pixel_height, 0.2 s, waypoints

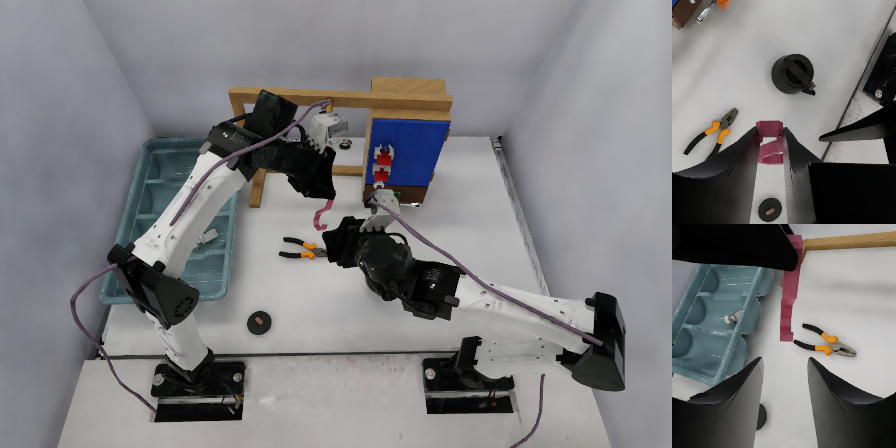R 6 664 391, -47 25 85, 83 44 34, 36. L -8 625 472, 74 63 22, 48 -28 -83, 20. Camera 942, 1 85 53, 100 -1 0

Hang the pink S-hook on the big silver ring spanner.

R335234278 L330184335506501495480
